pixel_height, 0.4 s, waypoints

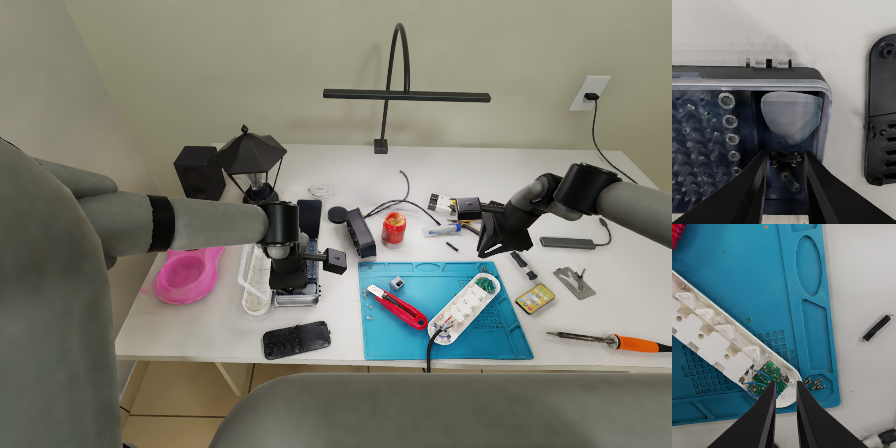R 307 532 430, -26 97 0, 14 4 99, 13. L -86 594 377, 0 100 0, 4 0 -100, 24. Base. Camera 639, 1 73 69, 100 -1 0

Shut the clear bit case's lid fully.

R483251107500500500501 L289278072501501500499 B500500500
